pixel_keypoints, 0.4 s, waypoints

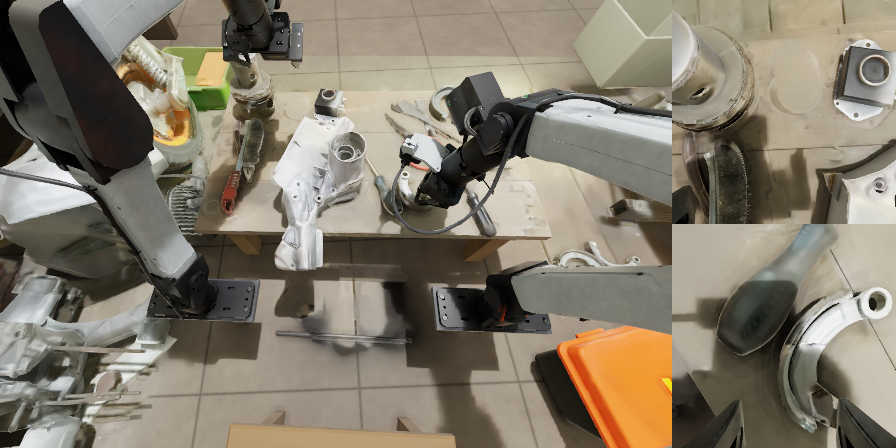R 180 -67 558, -27 26 93, 50 -78 37, 46. L -129 -328 549, 3 -3 100, 100 3 -3, 97. Camera 551, -2 -43 -90

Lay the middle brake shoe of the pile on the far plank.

R606427623570484601585448600 L416193500467258500407257500
